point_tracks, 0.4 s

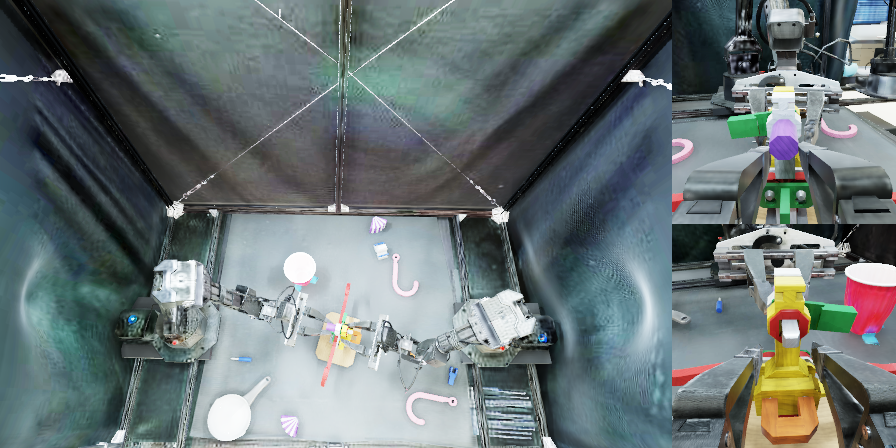R 30 317 1095, -96 -20 22, 28 -86 43, 36. L -20 296 1085, 97 23 -8, -24 87 -43, 19. Camera 1240, 1 -44 -90
0: (387.1, 344.6, 1.070)
1: (343.7, 343.0, 1.083)
2: (348.8, 324.1, 1.107)
10: (288.8, 317.0, 1.095)
11: (327.2, 334.2, 1.077)
12: (330.6, 320.7, 1.093)

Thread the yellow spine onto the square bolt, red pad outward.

0: (397.0, 347.2, 1.062)
1: (353.1, 346.1, 1.075)
2: (358.0, 326.6, 1.100)
10: (289.5, 316.3, 1.096)
11: (328.6, 330.9, 1.081)
12: (330.8, 321.8, 1.092)
